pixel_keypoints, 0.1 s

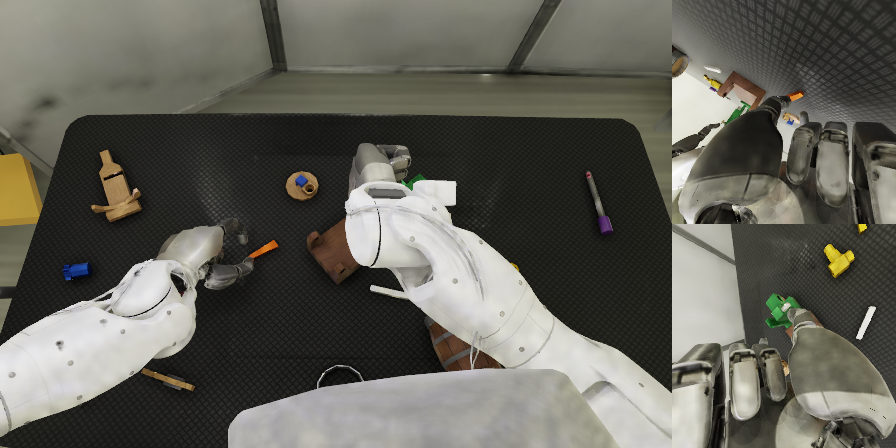R 99 -66 737, 58 -17 80, 64 71 -31, 58, tips -48 -64 202, -43 -130 202, -18 -77 99, 1 -78 93, 19 -85 82. L -158 48 809, 46 19 87, -39 -83 39, 26, tips -46 81 196, -45 115 197, -21 74 101, -1 77 95, 18 83 84. Camera 786, 0 -42 -91

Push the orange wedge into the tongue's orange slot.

R521452500545413501580466499t500500500i500500500 L367526512410524511419560509
